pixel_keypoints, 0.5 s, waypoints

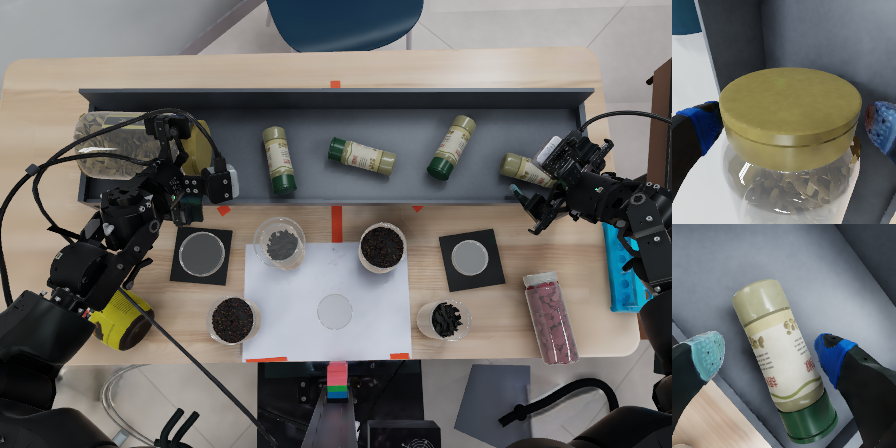R 302 -83 731, -39 -37 85, 63 -77 -5, 63. L -219 -112 716, 13 -53 84, -2 84 54, 95. Camera 848, -1 -20 -98

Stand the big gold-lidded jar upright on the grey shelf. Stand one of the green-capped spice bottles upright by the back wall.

R756458500676450500708392500 L323445499363438497352339500
